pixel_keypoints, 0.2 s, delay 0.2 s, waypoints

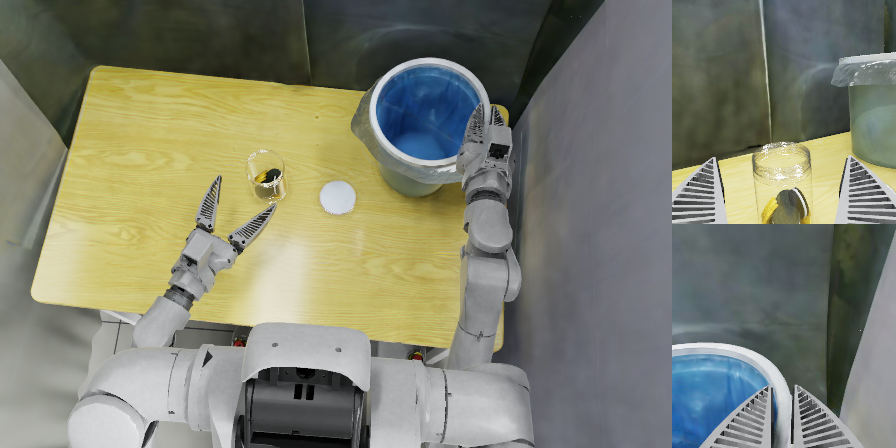R 296 -220 1171, 16 -75 64, 98 17 -5, 18. L -186 -61 1230, 44 -80 39, 89 45 -9, 118. Camera 1293, 0 -31 -95

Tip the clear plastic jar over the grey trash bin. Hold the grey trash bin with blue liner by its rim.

R649396501641332500657336500 L380537525440490523381447526
